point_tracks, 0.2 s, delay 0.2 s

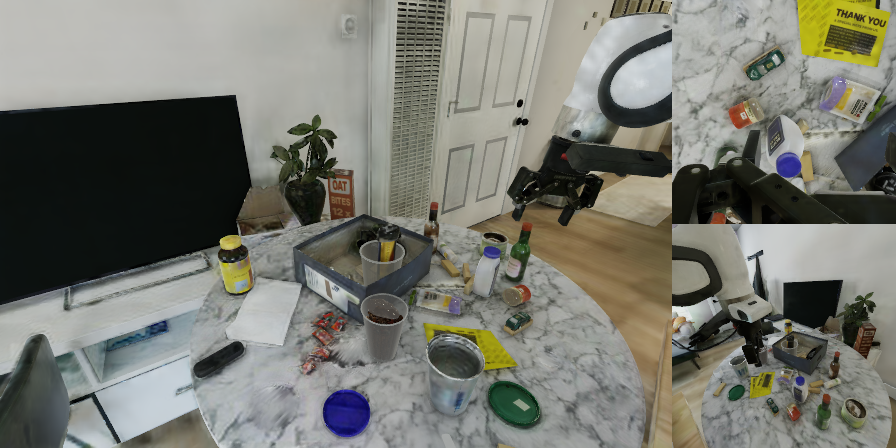R 402 -3 642, -9 85 52, -100 -10 -2, 89. Camera 579, -3 -90 -44
0: (566.0, 165.3, 0.580)
1: (565.3, 224.9, 0.643)
2: (511.1, 219.6, 0.642)

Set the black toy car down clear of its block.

0: (551.8, 206.7, 0.629)
1: (563.7, 267.5, 0.655)
2: (506.4, 248.6, 0.717)
